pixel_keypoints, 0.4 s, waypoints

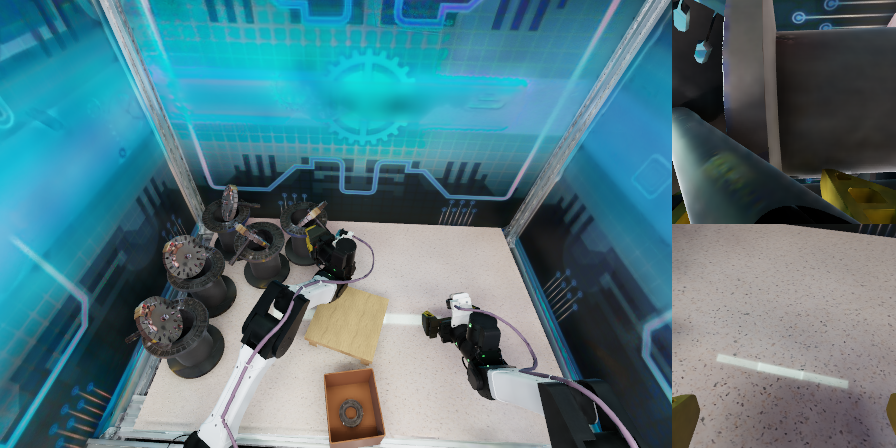R 306 247 883, -12 -33 94, 99 -15 8, 93. L -85 34 989, -63 -56 54, -4 72 70, 34. Camera 895, 1 -68 -73

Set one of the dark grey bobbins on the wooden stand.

R630674500 L499549492475521489475506494
